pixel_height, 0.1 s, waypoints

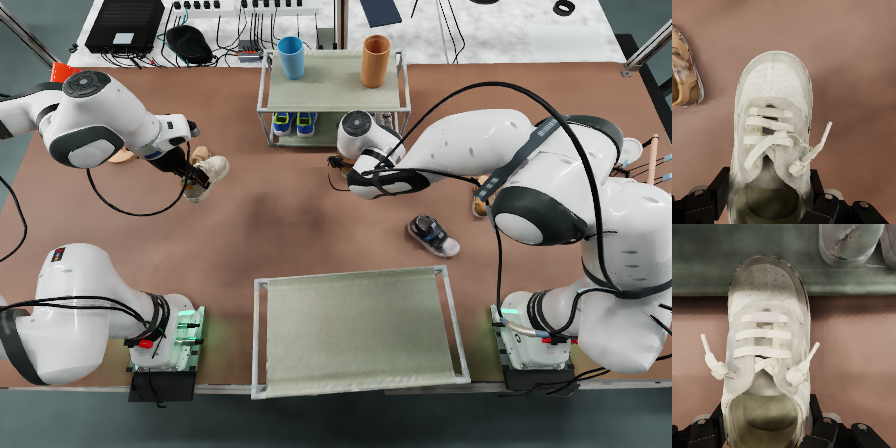R 38 905 554, -2 96 26, 100 1 2, 62. L -399 726 403, 9 100 2, 91 -8 -41, 64. Camera 932, -1 94 35, 100 1 0

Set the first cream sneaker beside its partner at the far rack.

R350166026503502499460 L231167186502492507460
